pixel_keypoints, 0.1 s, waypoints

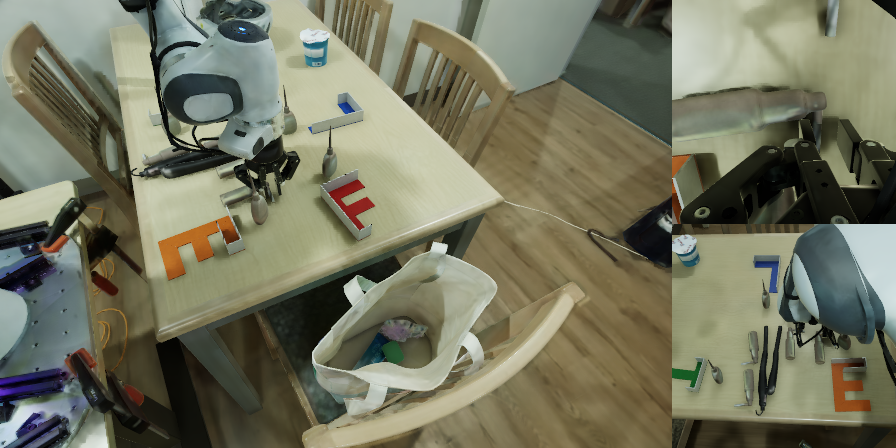R -141 -74 784, -2 59 81, 93 -29 24, 24. Camera 584, 0 -63 -78

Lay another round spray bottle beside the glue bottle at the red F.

R428377479424445480447436483
